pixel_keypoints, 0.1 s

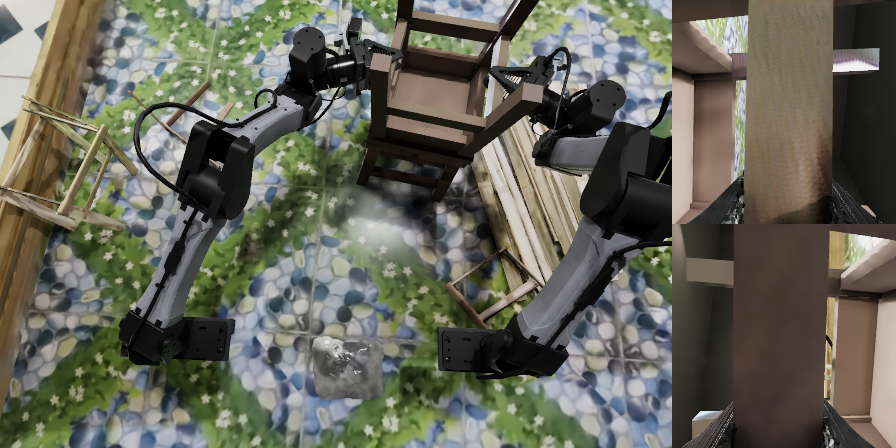R 313 -294 675, -81 -57 14, 1 22 98, 30. L 120 -333 688, 98 -21 3, -2 -22 -97, 30. Camera 1005, -2 -22 -97

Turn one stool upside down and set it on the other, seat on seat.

R700339538651290565647300520 L501284530556265565554276520
